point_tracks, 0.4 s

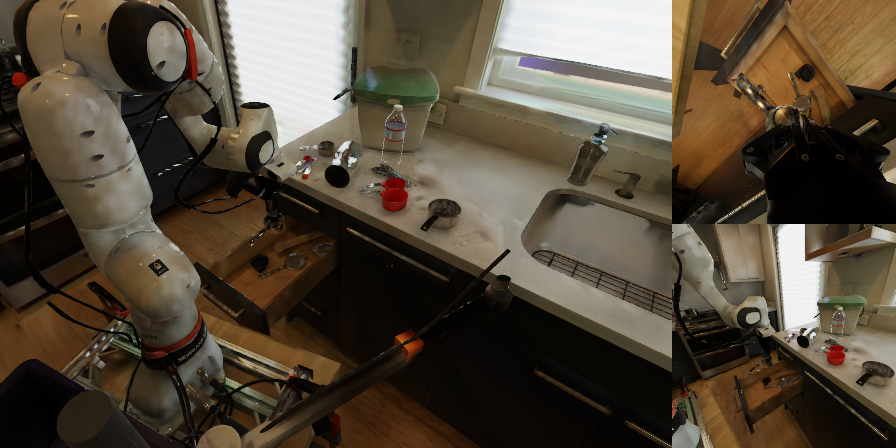R -182 -22 1097, 2 76 65, -12 -65 75, 7. Camera 651, 0 -76 -65
0: (268.9, 183.1, 1.018)
1: (274.5, 219.5, 1.087)
2: (274.6, 213.9, 1.107)

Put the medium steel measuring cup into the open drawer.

0: (271.6, 196.8, 1.052)
1: (275.9, 230.9, 1.121)
2: (275.9, 226.5, 1.137)
